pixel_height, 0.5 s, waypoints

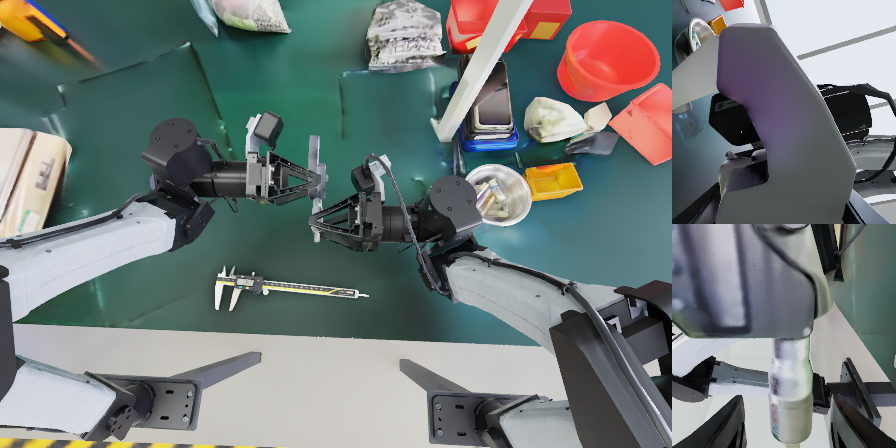R -34 438 144, -100 0 0, 0 100 0, 43. L -45 423 208, 100 5 -2, 4 -96 -28, 52. Camera 624, -2 95 31, 100 2 0

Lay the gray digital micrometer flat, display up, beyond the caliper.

R317222182501503499497 L313182199500500500459
